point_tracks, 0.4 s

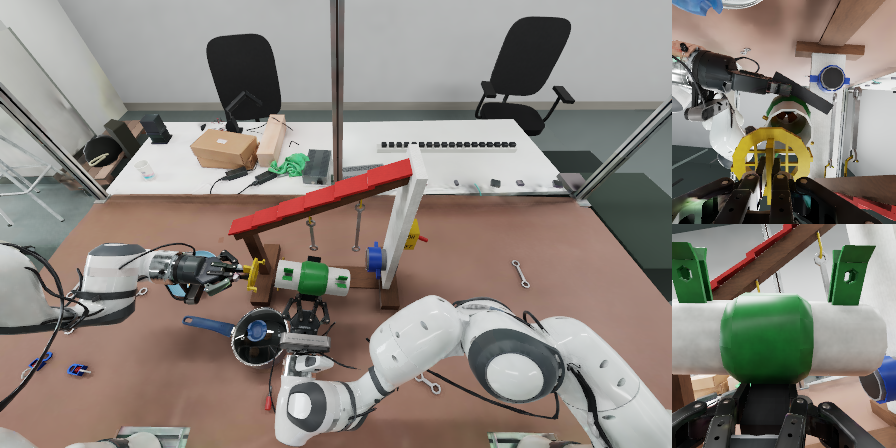R -78 196 775, 7 -86 50, 98 17 14, 40. L -239 131 691, 100 8 1, 5 -73 68, 7. Camera 930, 0 -63 -78
0: (304.3, 333.3, 0.715)
1: (299.6, 288.6, 0.770)
2: (319.7, 291.3, 0.779)
10: (200.5, 269.6, 0.690)
11: (247.2, 268.9, 0.700)
12: (244.3, 277.6, 0.682)

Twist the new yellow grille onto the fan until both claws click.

0: (304.3, 333.3, 0.715)
1: (306.2, 289.5, 0.773)
2: (313.3, 290.5, 0.776)
10: (212.4, 269.6, 0.709)
11: (257.6, 268.0, 0.719)
12: (256.0, 274.4, 0.705)
